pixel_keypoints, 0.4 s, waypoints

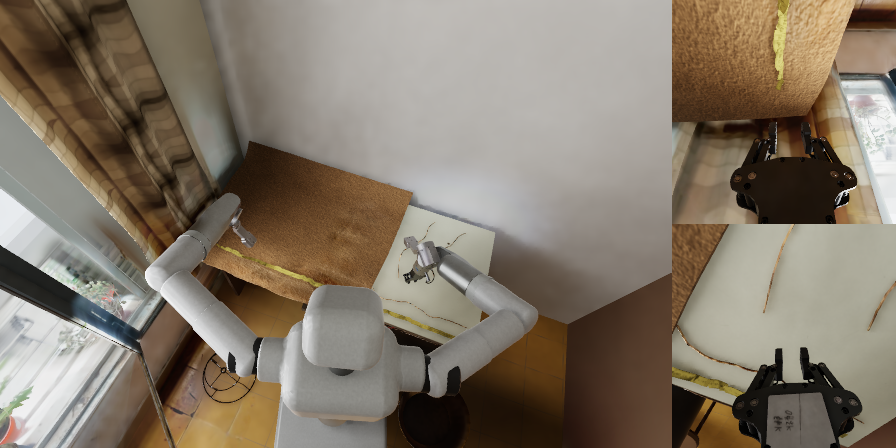R 298 219 1419, -4 44 90, 97 -19 14, 20. L -457 49 1407, -38 37 85, -36 79 -50, 29. Camera 1366, 3 -52 -85

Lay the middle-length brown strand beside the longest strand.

R573556508561572509571570507 L387502500379528498388509502
